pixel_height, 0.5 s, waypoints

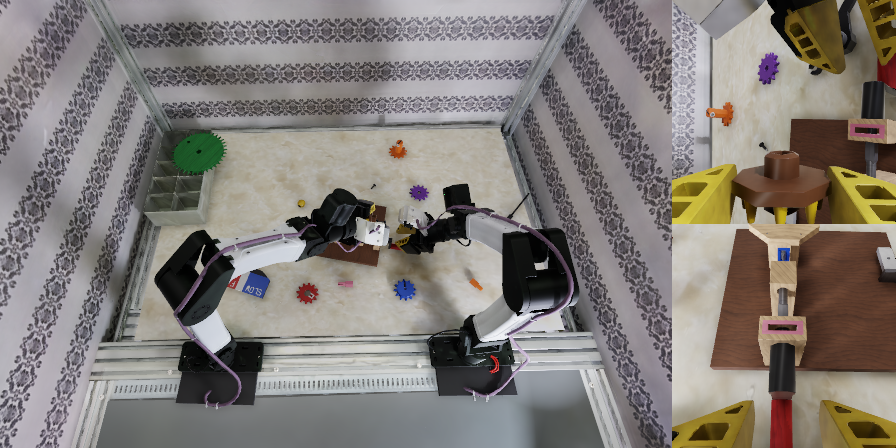R 165 884 467, -78 61 16, 19 -1 98, 31. L 78 812 484, 63 57 53, -9 73 -68, 44. Camera 957, -1 87 50, 100 1 0

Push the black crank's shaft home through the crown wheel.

R400239069497500500499 L370229105499503507490
